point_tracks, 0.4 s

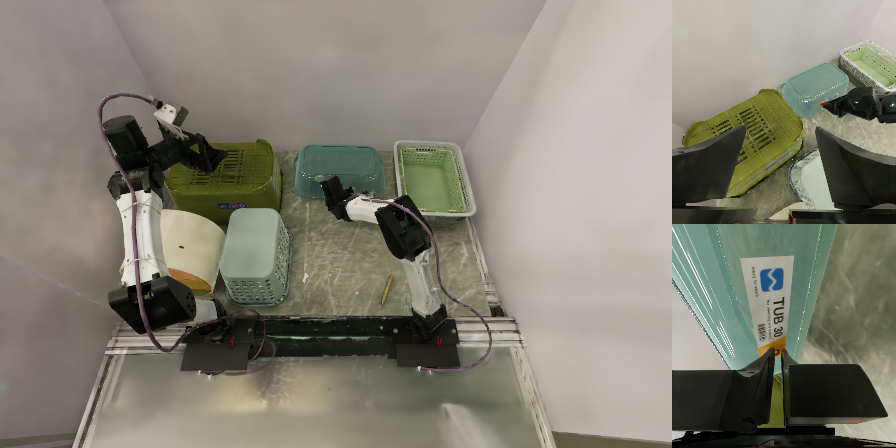R -19 -116 1140, 4 -34 94, 4 94 34, 6. L -328 -205 778, 53 -60 60, 84 47 -26, 90. Camera 949, 3 -52 -85
0: (329.1, 202.1, 1.027)
1: (330.8, 190.1, 1.135)
2: (331.0, 196.7, 1.144)
10: (168.9, 167.4, 0.706)
11: (224.7, 153.4, 0.763)
12: (193.7, 136.2, 0.792)

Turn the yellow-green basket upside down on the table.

0: (341.6, 197.2, 0.975)
1: (339.8, 186.0, 1.084)
2: (341.8, 192.4, 1.092)
10: (169.0, 167.4, 0.706)
11: (224.7, 153.4, 0.763)
12: (193.6, 136.2, 0.792)
